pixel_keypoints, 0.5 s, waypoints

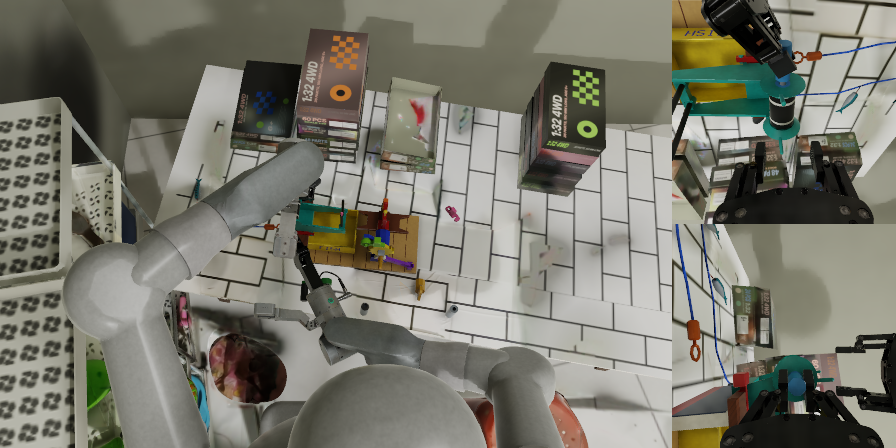R -97 26 1193, -44 -85 29, 11 -37 -92, 13. L -91 -58 1155, -8 13 99, -99 -12 -7, 41. Camera 1236, 2 -38 -93

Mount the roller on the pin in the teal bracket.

R479587502455517497455512507 L457441500440456500472461500
